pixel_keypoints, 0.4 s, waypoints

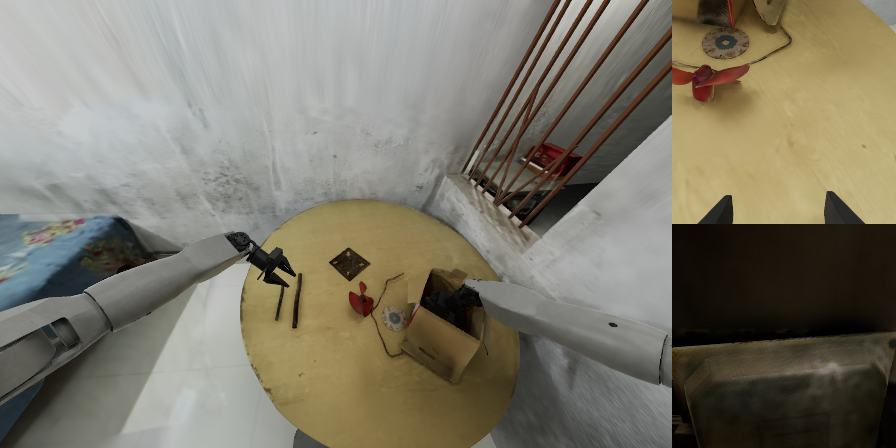R 428 365 780, -14 66 73, -81 -50 30, 90. L -161 193 654, 78 61 11, -38 61 -69, 43. Base. Camera 817, 0 -74 -67

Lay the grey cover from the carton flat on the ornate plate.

R617614509615645504586618511 L426552500448596494460570505 B500500500
